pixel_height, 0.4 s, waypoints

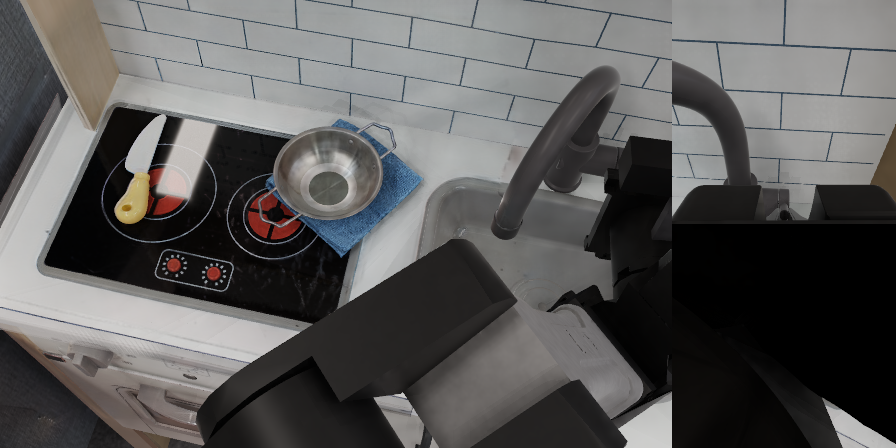R 250 537 335, 19 16 97, 98 -3 -18, 6. Camera 597, 0 88 48, 100 0 0

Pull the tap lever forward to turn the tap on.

R613207039525498497498
